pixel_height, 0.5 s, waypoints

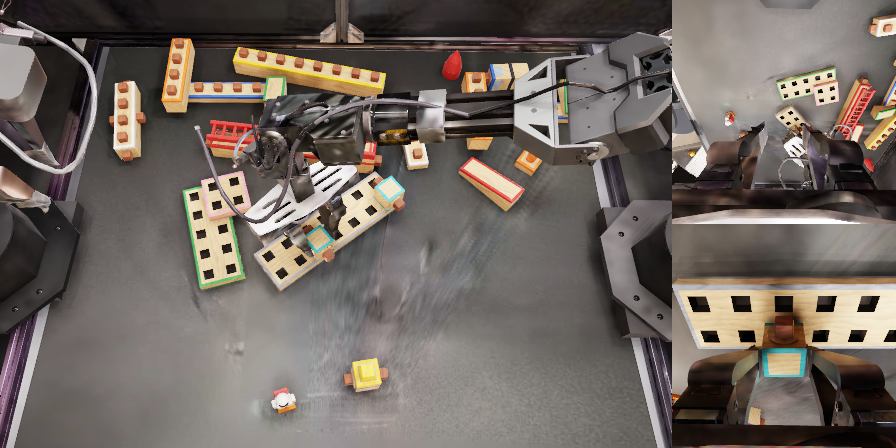R -21 682 280, 16 96 -21, 79 0 61, 31. L -278 444 247, 31 95 0, 0 0 100, 34. Camera 729, 0 91 41, 100 0 0

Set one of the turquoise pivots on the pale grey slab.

R320248029500500499469 L042180285500500500500
